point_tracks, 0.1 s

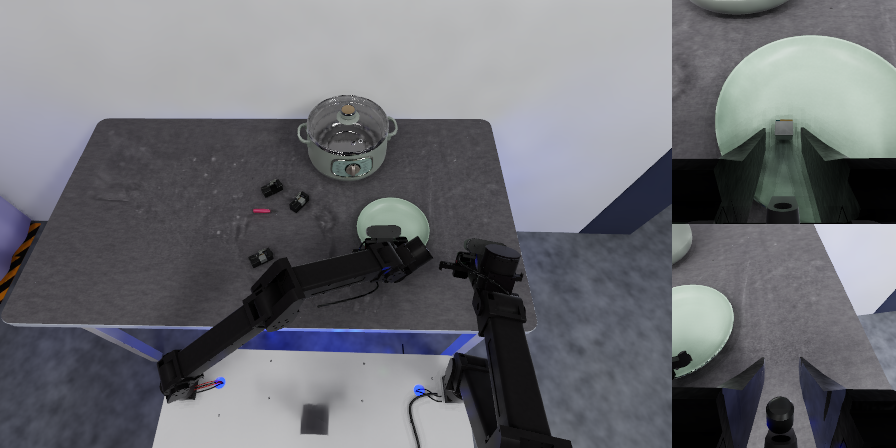R 323 80 886, 15 -31 94, 98 17 -11, 31. L 125 45 1024, -3 -33 94, 100 -4 2, 33. Camera 926, -1 -52 -86
0: (484.9, 280.9, 0.773)
1: (462.8, 256.0, 0.888)
2: (484.7, 259.8, 0.883)
10: (389.5, 258.8, 0.910)
11: (391.9, 240.1, 1.024)
12: (372.6, 240.8, 1.023)

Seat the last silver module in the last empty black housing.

0: (484.8, 280.8, 0.773)
1: (462.5, 256.0, 0.888)
2: (485.0, 259.9, 0.883)
10: (389.8, 259.5, 0.913)
11: (391.9, 241.0, 1.027)
12: (373.1, 241.6, 1.026)
